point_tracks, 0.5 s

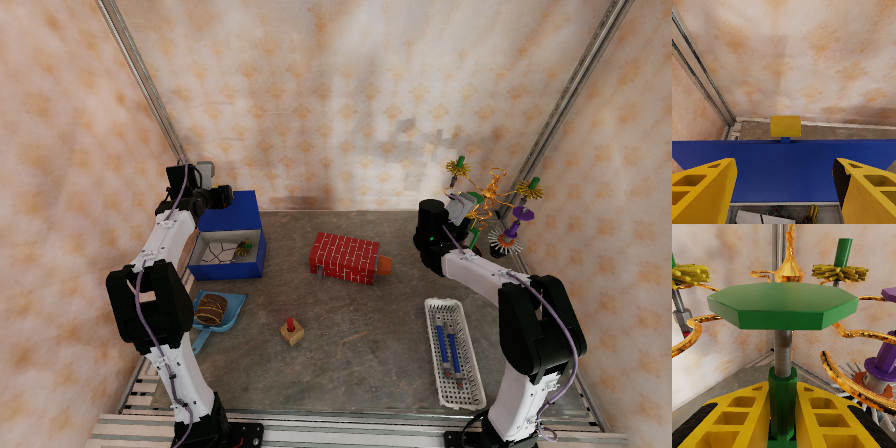R 359 -24 799, 79 -38 48, 61 55 -57, 14. L -368 -96 878, -4 -30 95, 100 -4 2, 62. Camera 823, -1 -69 -72
0: (439.4, 232.3, 0.740)
1: (460.8, 212.0, 0.808)
2: (471.5, 218.5, 0.789)
10: (198.4, 201.1, 0.764)
11: (228.5, 191.9, 0.879)
12: (201.3, 192.9, 0.877)

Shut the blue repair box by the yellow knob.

0: (441.5, 235.2, 0.737)
1: (471.9, 218.9, 0.787)
2: (477.7, 223.3, 0.774)
10: (198.4, 201.1, 0.764)
11: (228.6, 191.9, 0.879)
12: (201.2, 192.9, 0.877)
